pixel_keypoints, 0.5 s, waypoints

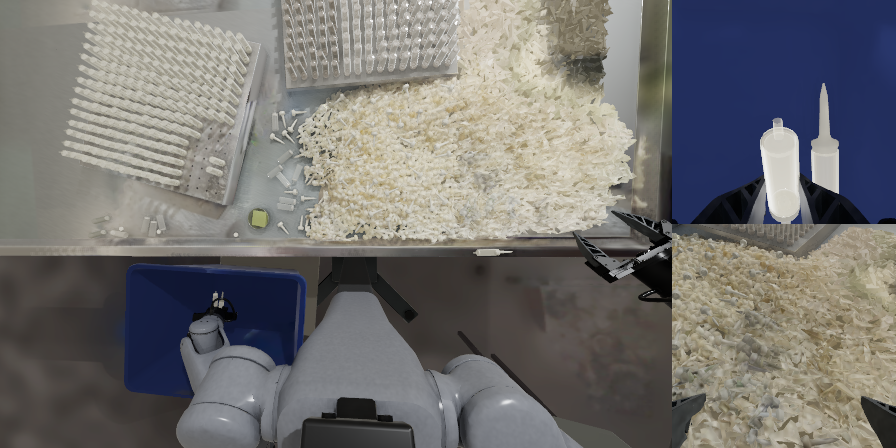R 535 3 475, -36 -73 58, 85 -51 -11, 82. L -452 322 914, -26 -3 97, -96 -8 -26, 17. Camera 713, -7 5 -100

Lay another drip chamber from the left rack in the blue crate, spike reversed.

L377637523383618523388618518
